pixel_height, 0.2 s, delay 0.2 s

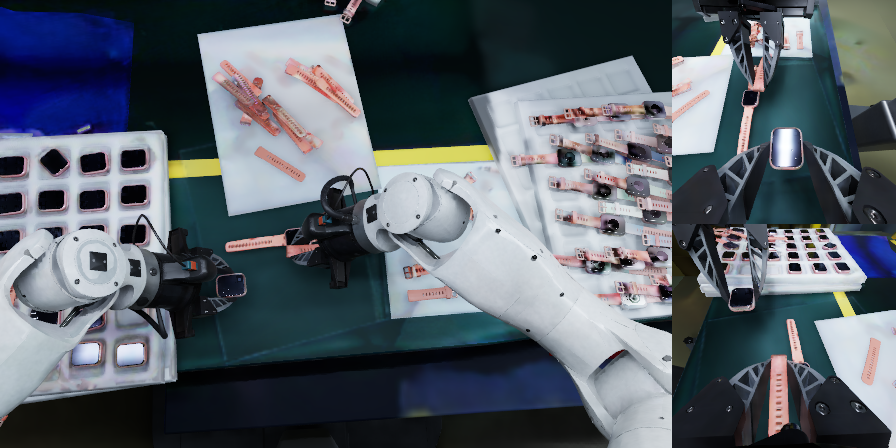R -6 783 197, -64 77 -3, -5 0 100, 18. L -117 769 136, 57 82 8, 14 0 -99, 36. Camera 851, 6 95 29, 100 -6 0

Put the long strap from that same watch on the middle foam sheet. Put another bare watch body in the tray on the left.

R300249071500500501482 L208290076499501499464
